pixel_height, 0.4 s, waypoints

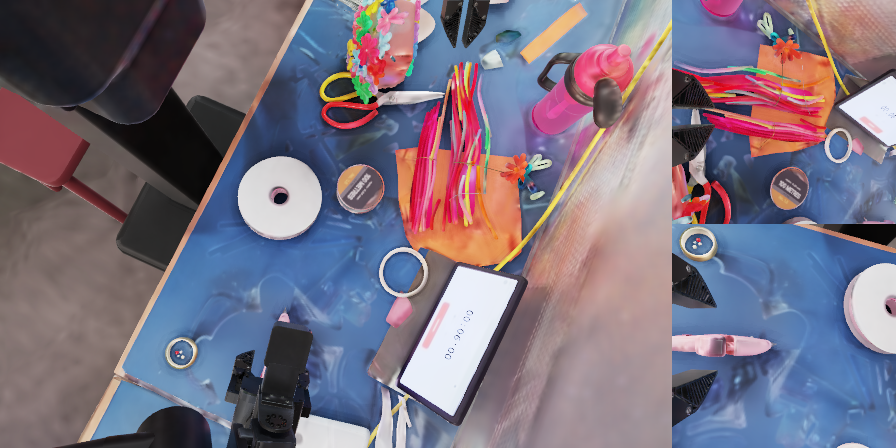R -98 759 -78, -10 95 29, 96 17 -22, 57. L 195 690 426, 1 82 -57, -100 0 -1, 14. Camera 875, 0 98 18, 100 0 0

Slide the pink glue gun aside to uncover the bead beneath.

R273366107502498501501 L460036185500500500501
